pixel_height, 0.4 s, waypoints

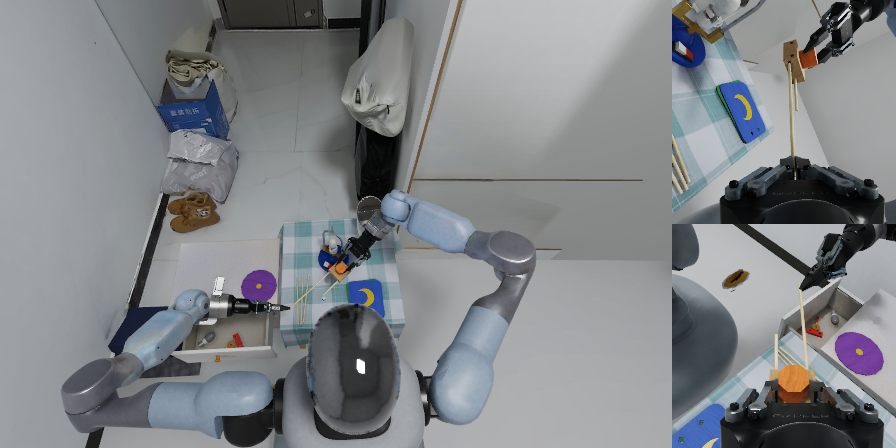R -2 1096 518, -59 73 -35, -68 -21 70, 32. L -180 1134 395, 95 31 6, 31 -86 -39, 3. Camera 1327, -1 84 54, 100 2 0

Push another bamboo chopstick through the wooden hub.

R339270230500500500468 L287308194500500500497
